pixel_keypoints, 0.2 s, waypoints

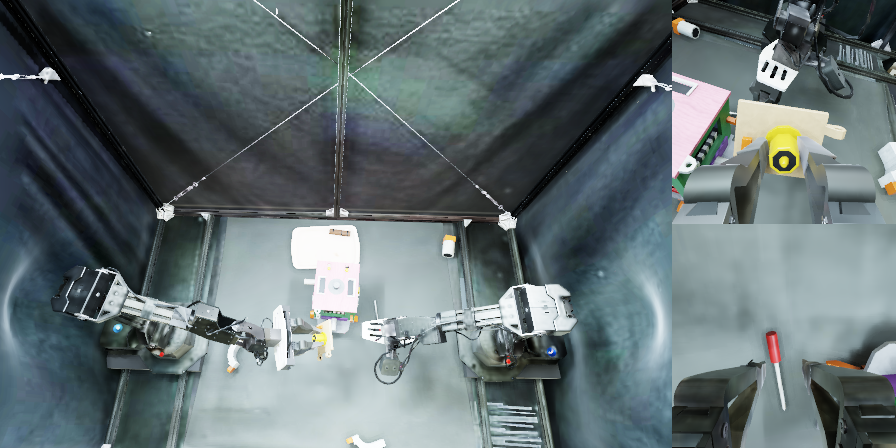R 128 316 1178, -15 31 94, -99 -11 -12, 30. L -44 289 1012, 83 21 52, 17 79 -59, 21. Camera 1254, 2 -44 -90

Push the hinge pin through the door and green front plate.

R553663504554664505535665507 L439661508483675508481665499
